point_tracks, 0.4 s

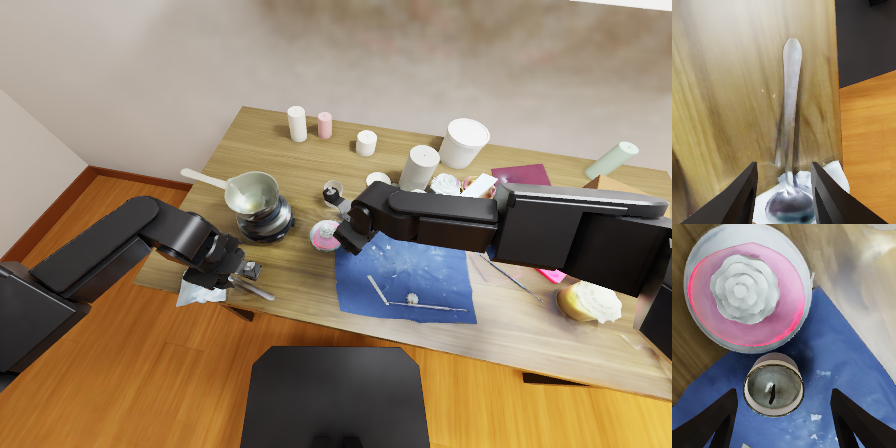R 45 34 603, -13 41 90, 66 -64 39, 63. L -217 113 544, 14 55 82, -33 81 -48, 35. Base. Camera 579, 2 -50 -86
0: (367.1, 215.8, 0.495)
1: (343.6, 250.1, 0.587)
2: (365.9, 227.0, 0.619)
10: (202.0, 250.8, 0.445)
11: (227.6, 288.7, 0.531)
12: (241.0, 265.1, 0.557)
base: (0.000, 0.000, 0.000)

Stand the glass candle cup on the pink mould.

0: (365.7, 217.6, 0.504)
1: (342.7, 251.2, 0.596)
2: (364.9, 228.1, 0.628)
10: (201.9, 250.9, 0.445)
11: (227.5, 288.9, 0.531)
12: (241.2, 264.9, 0.558)
